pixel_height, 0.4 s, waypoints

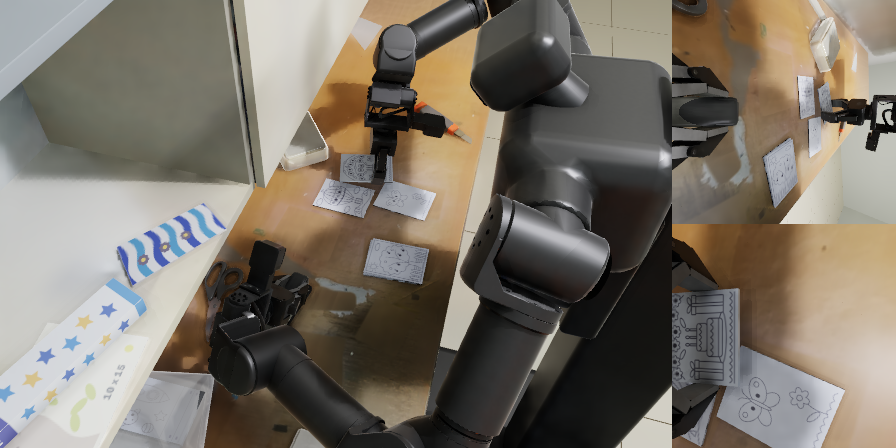R 98 940 1025, -11 99 -1, -3 -1 -100, 93. L -77 911 666, 39 54 74, 89 0 -46, 33. Camera 962, 0 74 67, 100 0 0

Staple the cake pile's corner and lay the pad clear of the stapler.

R381160016500506500487 L293287051499500501478
